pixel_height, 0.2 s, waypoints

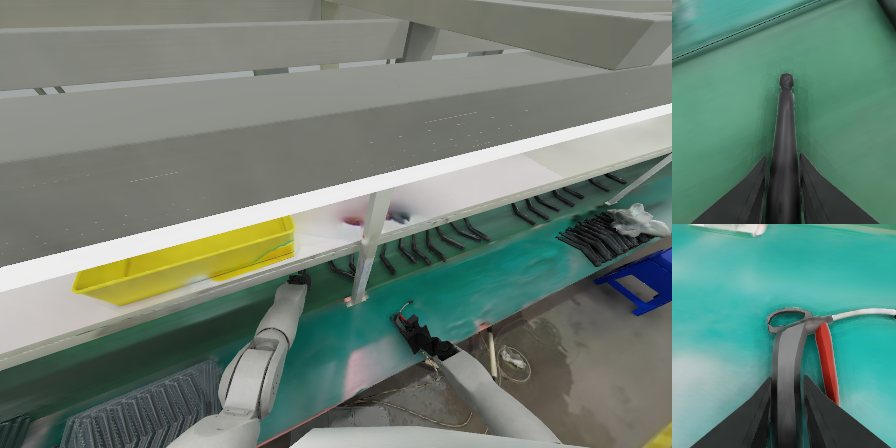R 322 1010 276, -40 71 58, 82 0 57, 27. L -142 1005 503, 1 82 57, 100 1 -3, 27. Base. Camera 1028, 2 75 66, 100 -2 0

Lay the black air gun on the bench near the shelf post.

R405330019500500500484 L303280023500500500483 B500500500
